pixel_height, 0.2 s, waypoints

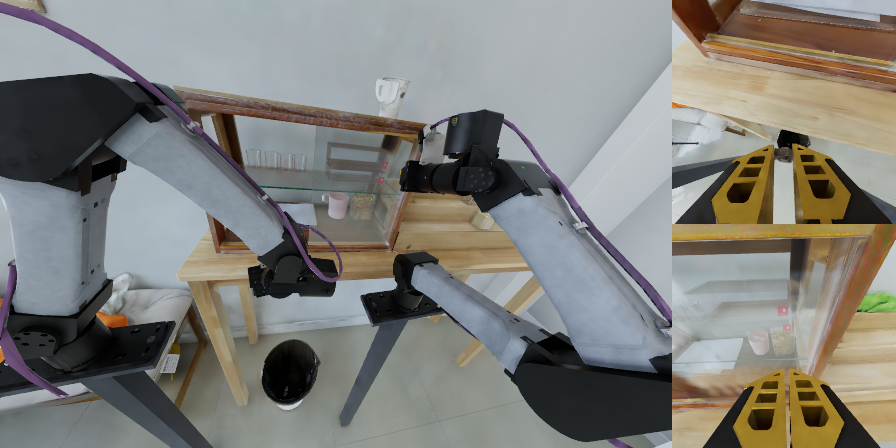R 202 125 484, -14 29 95, 99 0 15, 0. L -118 384 346, -32 67 67, 91 1 42, 13. Camera 409, 7 52 85, 99 -13 0

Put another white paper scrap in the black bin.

R406177284 L271275025500500500499
